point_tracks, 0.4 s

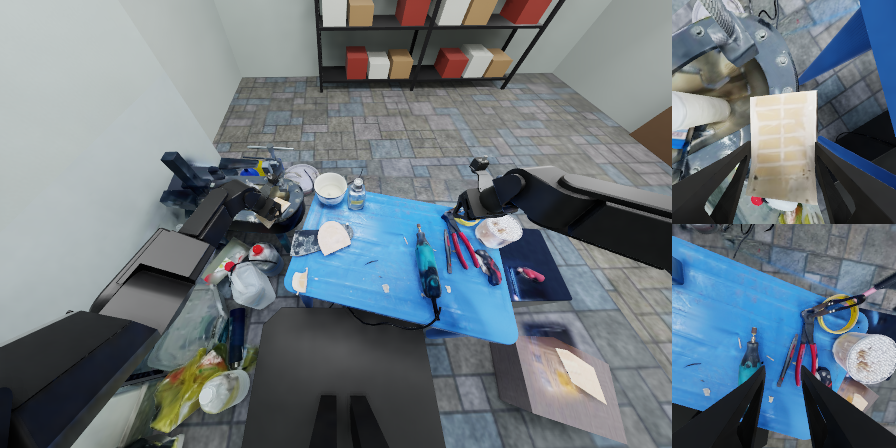R 342 -29 502, -3 26 97, 99 -11 6, 40. L -237 -51 698, 19 22 96, 84 47 -28, 70. Base. Camera 568, 0 -50 -87
0: (504.4, 194.8, 0.386)
1: (453.3, 214.2, 0.500)
2: (474.8, 211.9, 0.504)
10: (252.2, 199.0, 0.584)
11: (281.2, 215.9, 0.686)
12: (263.3, 204.9, 0.711)
base: (0.000, 0.000, 0.000)

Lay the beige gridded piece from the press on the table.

10: (249.7, 198.9, 0.581)
11: (278.6, 215.3, 0.685)
12: (261.7, 205.1, 0.707)
